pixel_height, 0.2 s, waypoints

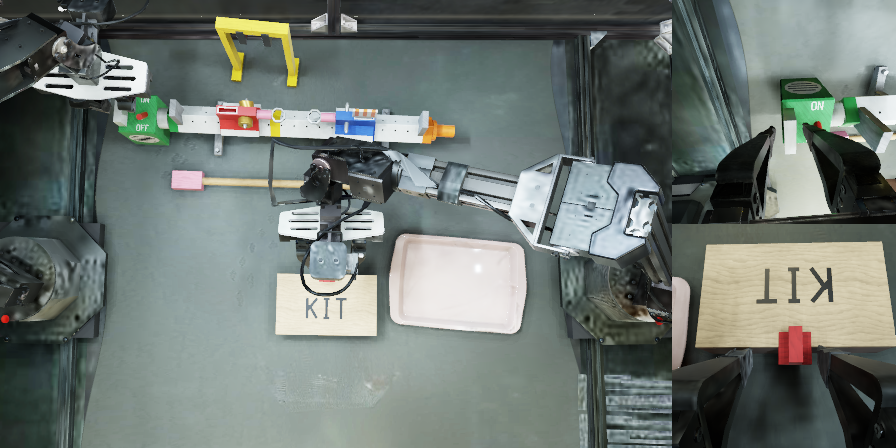R 4 847 20, 1 77 -63, -100 2 2, 46. L -324 799 264, 0 100 0, 100 0 -3, 27. Camera 897, 1 99 10, 100 -1 0

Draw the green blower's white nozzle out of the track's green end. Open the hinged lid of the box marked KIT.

R333268047500500500501 L120108095500500500499
